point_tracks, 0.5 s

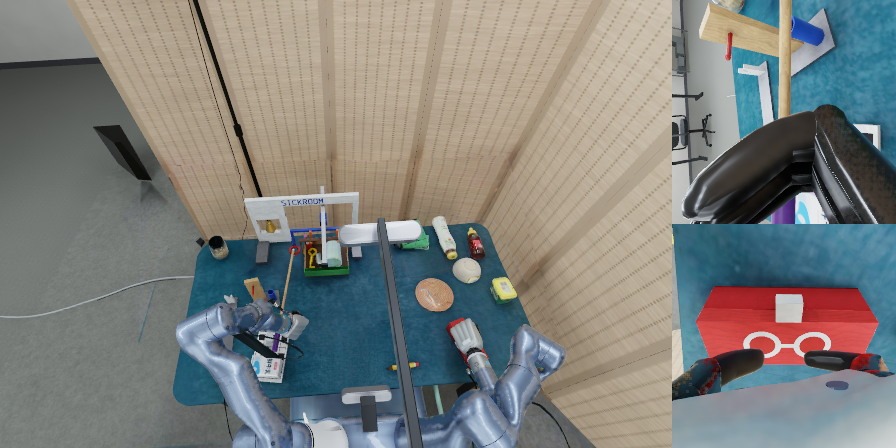R 462 409 1122, 32 48 82, -37 -74 57, 30, tips -6 95 117, -23 118 144, -25 79 89, -39 79 74, -58 82 68. L -200 347 1134, -68 10 72, 66 52 55, 17, tips 2 98 117, 24 113 142, 24 77 86, 39 75 74, 56 75 66. Camera 1249, -3 -62 -79
0: (467.4, 333.3, 1.024)
1: (471.0, 346.5, 1.108)
2: (462.6, 333.3, 1.137)
3: (-0.006, 0.095, 0.117)
4: (-0.023, 0.118, 0.144)
5: (-0.025, 0.079, 0.089)
6: (-0.039, 0.079, 0.074)
7: (-0.058, 0.082, 0.068)
10: (300.1, 325.4, 1.047)
11: (283.9, 322.8, 1.145)
12: (276.0, 319.2, 1.124)
13: (0.002, 0.098, 0.117)
14: (0.024, 0.113, 0.142)
15: (0.024, 0.077, 0.086)
16: (0.039, 0.075, 0.074)
17: (0.056, 0.075, 0.066)

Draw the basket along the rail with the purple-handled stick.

0: (467.4, 333.3, 1.024)
1: (471.6, 347.4, 1.106)
2: (462.0, 332.4, 1.139)
3: (-0.006, 0.095, 0.116)
4: (-0.023, 0.117, 0.144)
10: (291.7, 344.2, 1.005)
11: (274.9, 337.6, 1.101)
12: (270.5, 335.4, 1.091)
